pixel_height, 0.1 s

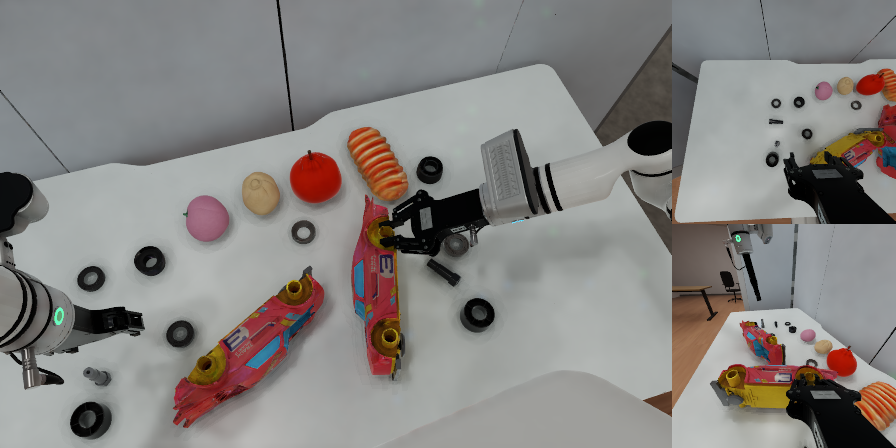R 72 646 312, -84 54 -2, -2 0 100, 20. L -254 560 147, -5 98 17, 96 0 28, 62. Camera 748, 0 89 45, 100 0 0

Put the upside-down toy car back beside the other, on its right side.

R389233101500500500480 L101337186500500500500
